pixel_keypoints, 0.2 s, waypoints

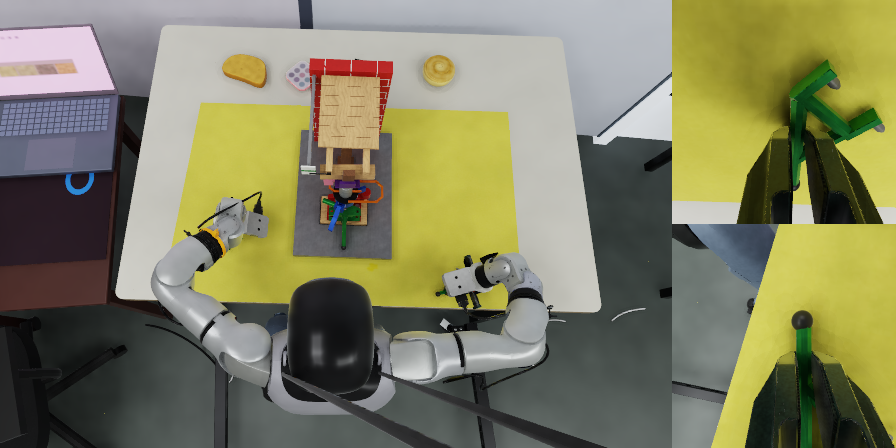R 257 152 1016, -51 39 76, -27 -92 29, 8. L -260 19 1051, -28 25 93, -5 96 -28, 7. Camera 1024, 1 -30 -96

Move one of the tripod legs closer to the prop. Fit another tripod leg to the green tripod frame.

R652575500613606501611592499 L394492500390518501391506499
